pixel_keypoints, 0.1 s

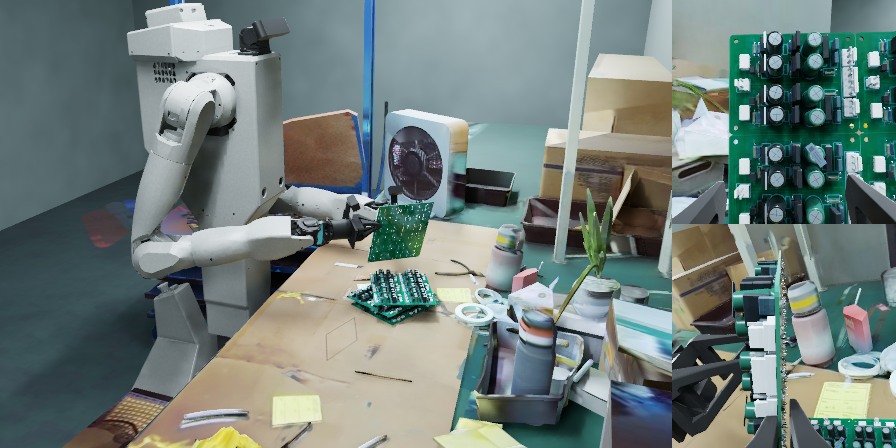R 118 5 1889, 94 -9 33, 32 61 -73, 6. L 223 -6 1986, 35 13 -93, -94 10 -34, 62. Camera 898, 0 -94 -34

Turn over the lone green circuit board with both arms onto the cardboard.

R502508501539498500541503503 L557492498561501497587496499
